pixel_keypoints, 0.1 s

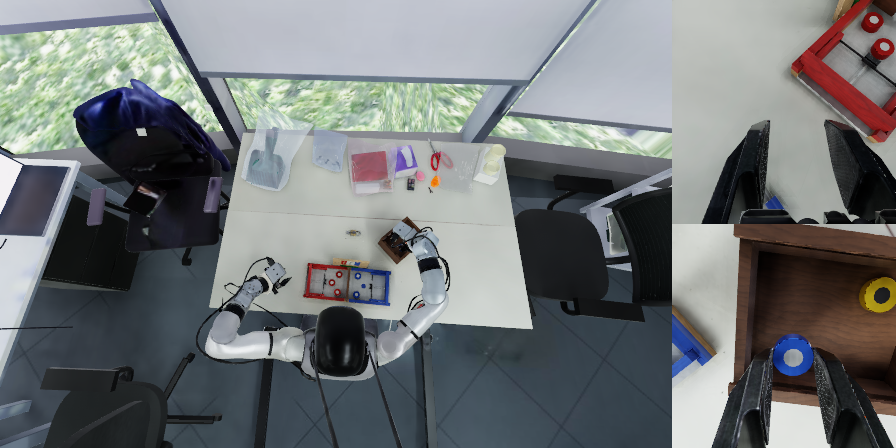R 254 80 1063, -22 15 96, 67 -69 26, 25. L -183 183 1024, 55 -17 82, 61 75 -25, 37. Camera 1122, 1 -32 -95

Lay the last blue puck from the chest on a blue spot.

R580534479562542483564535478 L425592500456586499445564501
